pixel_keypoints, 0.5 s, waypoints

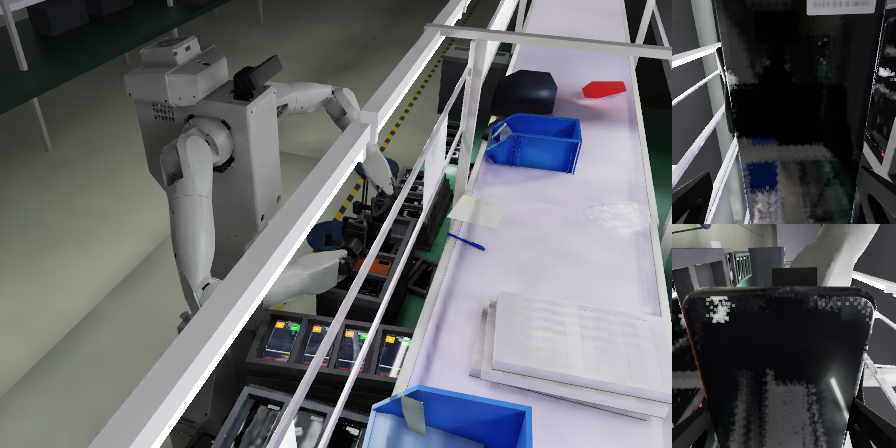R 87 23 1973, 34 -48 81, 4 -85 -53, 78. L 130 5 1980, -33 53 -78, 0 83 56, 89. Camera 1603, 0 -83 -56

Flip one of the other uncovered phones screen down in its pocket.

R527495532530516527535482554 L542436578546481580548440579
